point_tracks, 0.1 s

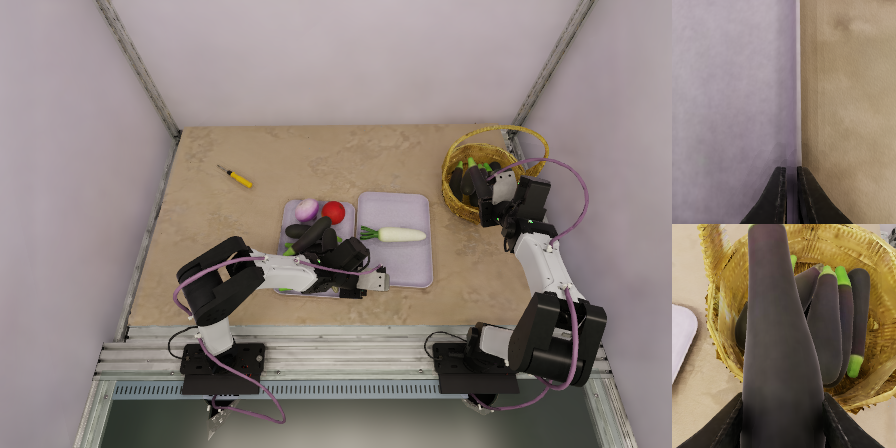R 393 -58 943, 0 -33 94, 98 -18 -6, 36. L 89 157 984, 60 24 76, -7 96 -26, 9. Camera 954, -1 -49 -87
0: (509.6, 216.1, 0.830)
1: (477.7, 203.3, 0.945)
2: (499.6, 199.4, 0.942)
10: (343.0, 276.3, 0.892)
11: (369.1, 287.8, 0.980)
12: (369.6, 277.0, 0.987)

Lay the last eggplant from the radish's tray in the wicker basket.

0: (523.2, 196.3, 0.853)
1: (508.0, 180.1, 0.961)
2: (516.4, 179.5, 0.956)
10: (342.6, 277.7, 0.894)
11: (367.9, 288.5, 0.983)
12: (368.4, 279.7, 0.990)
